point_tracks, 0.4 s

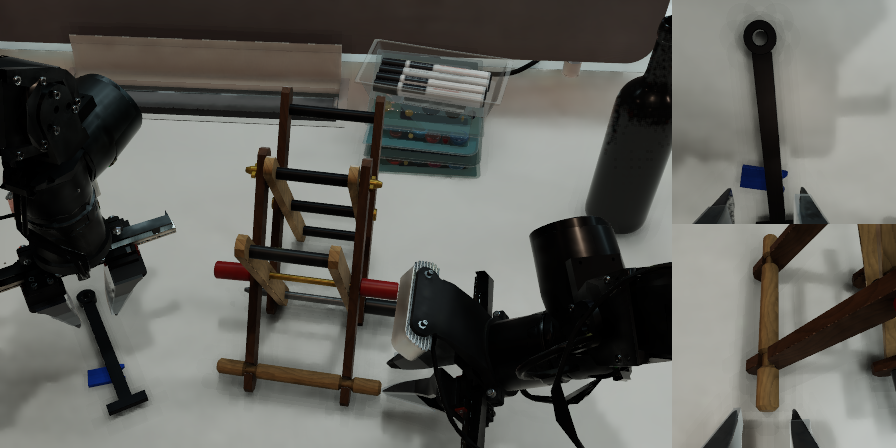R 56 134 699, -79 27 55, 17 -76 62, 25. L -220 78 728, -4 65 76, 89 -32 32, 29. Camera 625, 0 -72 -69
0: (527.8, 353.1, 0.633)
1: (397.3, 401.0, 0.684)
2: (403.6, 355.2, 0.713)
10: (65.5, 223.3, 0.637)
11: (120.4, 300.1, 0.736)
12: (66.8, 319.3, 0.720)

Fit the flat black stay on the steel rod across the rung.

0: (527.7, 353.3, 0.633)
1: (397.3, 401.4, 0.685)
2: (403.7, 355.1, 0.713)
10: (77.2, 256.9, 0.659)
11: (127.4, 325.0, 0.759)
12: (75.2, 344.0, 0.743)
